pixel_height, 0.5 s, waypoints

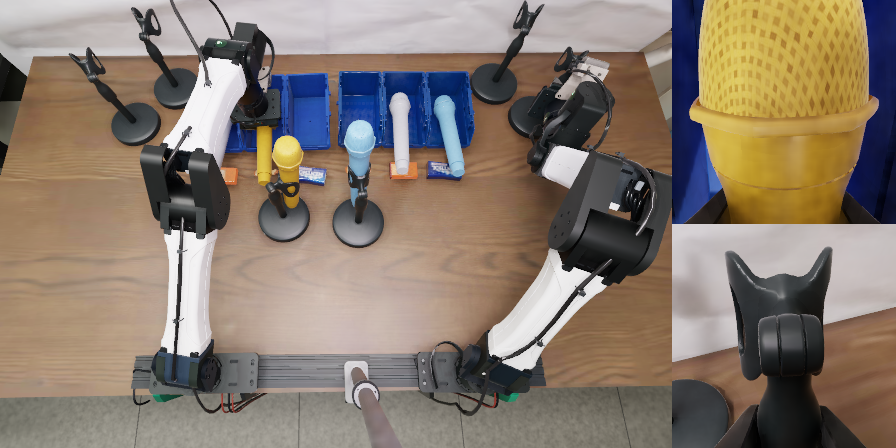R 467 662 513, 34 28 90, 94 -1 -35, 24. L -168 738 468, 5 99 12, 100 -6 6, 34. Camera 791, -1 95 30, 100 1 0

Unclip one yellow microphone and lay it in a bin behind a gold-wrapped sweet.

R561085130500500500476 L266126054498501499466
